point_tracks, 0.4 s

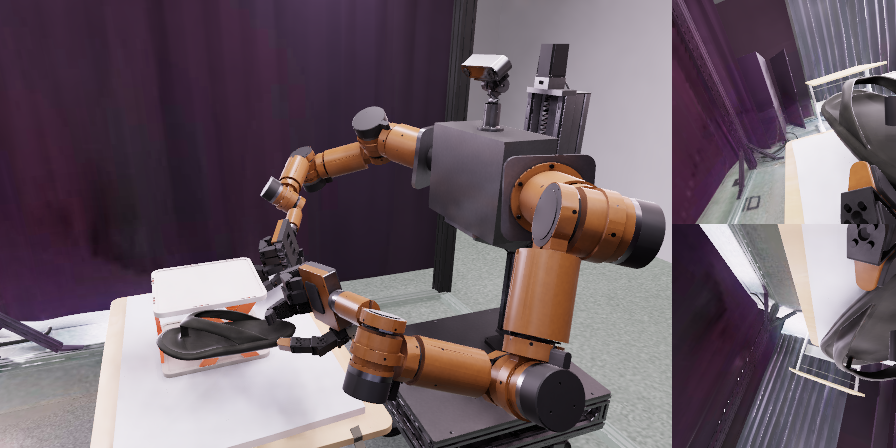R -257 160 1517, -88 41 23, 25 0 97, 38, tips -88 -70 151, -130 -151 141, -57 -109 136, -37 -90 43, -19 -109 35. L -130 232 1033, -80 56 -23, -57 -58 58, 38, tips -85 70 151, -129 152 141, -57 109 137, -37 90 43, -18 109 36. Base. Camera 729, 0 -94 -34
0: (286.9, 259.9, 1.490)
1: (250.1, 276.0, 1.489)
2: (257.7, 274.0, 1.545)
3: (-0.088, -0.070, 0.151)
4: (-0.130, -0.151, 0.141)
5: (-0.057, -0.109, 0.136)
6: (-0.037, -0.090, 0.043)
7: (-0.019, -0.109, 0.035)
10: (320.1, 299.4, 1.060)
11: (268.2, 323.4, 1.049)
12: (281.8, 342.6, 1.016)
13: (-0.085, 0.070, 0.151)
14: (-0.129, 0.152, 0.141)
15: (-0.057, 0.109, 0.137)
16: (-0.037, 0.090, 0.043)
17: (-0.018, 0.109, 0.036)
base: (0.000, 0.000, 0.000)

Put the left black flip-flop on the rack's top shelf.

0: (288.3, 258.8, 1.491)
1: (251.9, 274.4, 1.494)
2: (258.4, 272.8, 1.542)
3: (-0.089, -0.070, 0.151)
4: (-0.130, -0.152, 0.140)
5: (-0.058, -0.109, 0.136)
6: (-0.038, -0.091, 0.042)
7: (-0.019, -0.109, 0.034)
10: (316.6, 288.7, 1.066)
11: (266.0, 314.1, 1.049)
12: (278.1, 330.2, 1.021)
13: (-0.086, 0.070, 0.151)
14: (-0.129, 0.152, 0.140)
16: (-0.037, 0.091, 0.042)
